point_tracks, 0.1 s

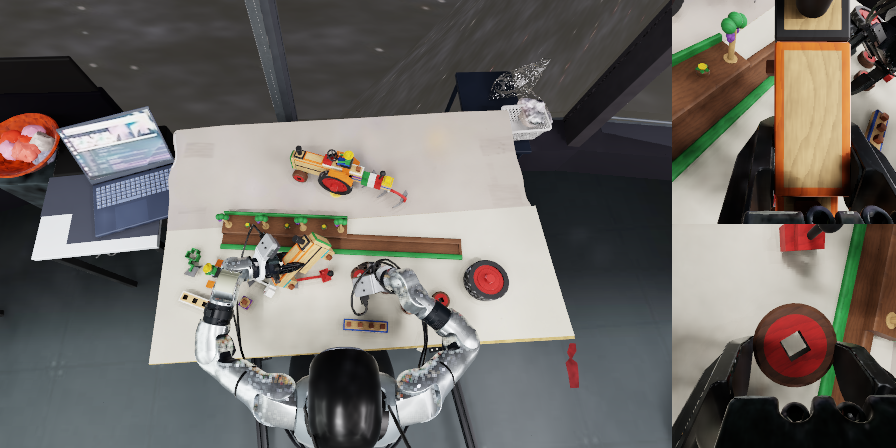R 71 149 974, -54 6 84, -19 -98 -5, 51. L -103 97 914, 85 -11 52, 47 62 -63, 31. Camera 1031, -2 -37 -93
0: (389.2, 279.2, 0.874)
1: (363.2, 288.1, 0.976)
2: (358.6, 263.9, 0.972)
10: (254.2, 268.0, 0.852)
11: (301.5, 266.7, 0.898)
12: (293.9, 253.6, 0.930)

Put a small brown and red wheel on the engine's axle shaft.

0: (393.4, 279.9, 0.857)
1: (364.8, 281.0, 0.961)
2: (360.2, 262.5, 0.947)
10: (254.4, 267.6, 0.852)
11: (300.8, 264.1, 0.901)
12: (295.2, 254.6, 0.925)
